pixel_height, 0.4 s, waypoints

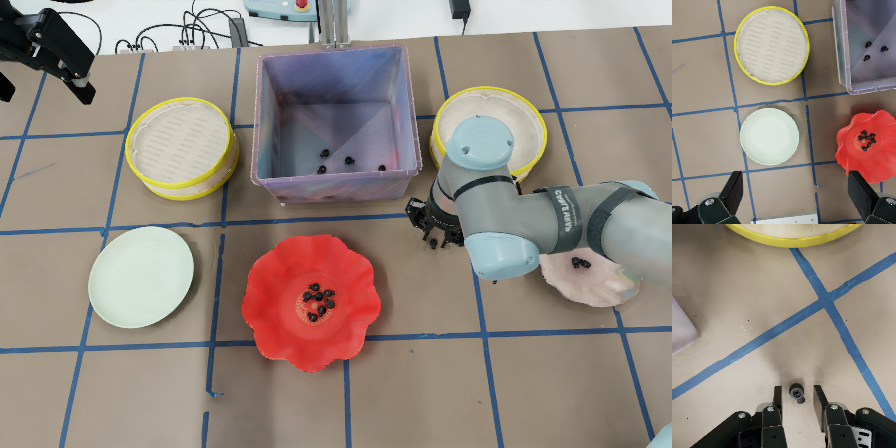R 152 763 309, 0 100 0, 88 0 -47, 32. L -332 363 321, 0 100 0, 100 0 -9, 89. Camera 791, -4 91 41, 100 5 0

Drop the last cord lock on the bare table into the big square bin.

R435240016500500500499 L051098428500500500500
